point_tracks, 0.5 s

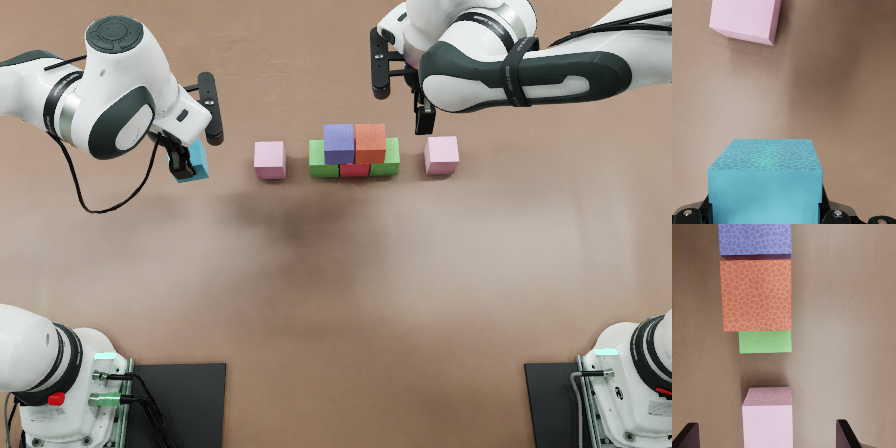R 157 -211 980, 5 35 93, -1 -94 35, 89. L -281 -124 976, -1 33 94, 20 92 -32, 59. Camera 1029, -1 -35 -94
0: (426.1, 73.6, 0.867)
1: (420.7, 138.3, 0.960)
2: (416.7, 88.9, 0.999)
10: (168.5, 126.1, 0.863)
11: (189.6, 177.1, 0.963)
12: (185.1, 140.4, 0.989)

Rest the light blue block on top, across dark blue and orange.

0: (483.1, 72.3, 0.860)
1: (470.2, 137.5, 0.953)
2: (463.9, 87.7, 0.991)
10: (220.8, 104.9, 0.843)
11: (235.8, 150.8, 0.949)
12: (234.0, 132.6, 0.962)
